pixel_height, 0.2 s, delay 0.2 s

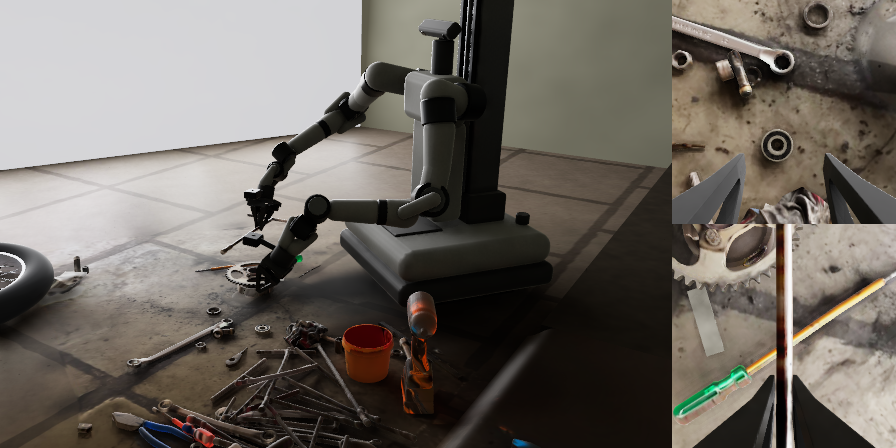R -247 757 2044, -16 88 -46, -94 1 35, 11. L -186 750 1596, -50 84 20, 34 -2 94, 49. Camera 887, 0 34 94, 100 0 0

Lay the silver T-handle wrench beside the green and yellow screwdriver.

R258224113501554500489 L261304082498471495503
